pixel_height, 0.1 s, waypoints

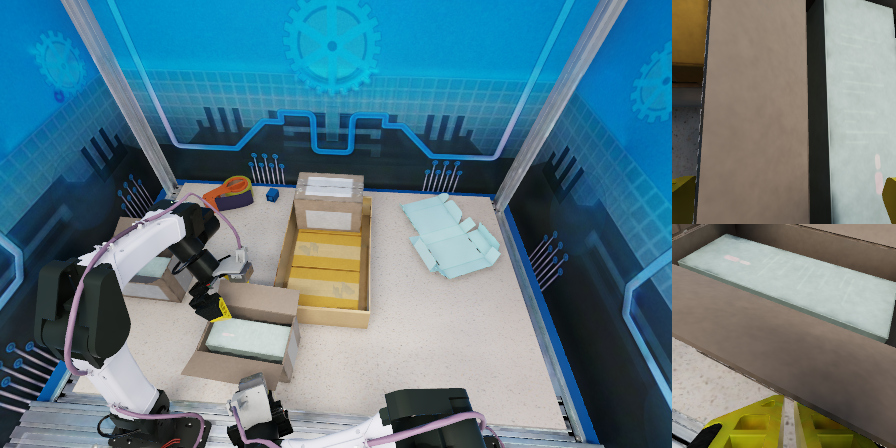R -150 706 163, -26 44 86, 95 -5 31, 5. L -228 680 347, 52 77 -36, -15 -33 -93, 92. Camera 818, 0 76 65, 100 0 0

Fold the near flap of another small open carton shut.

R253371171489498503499 L234301140500500500501
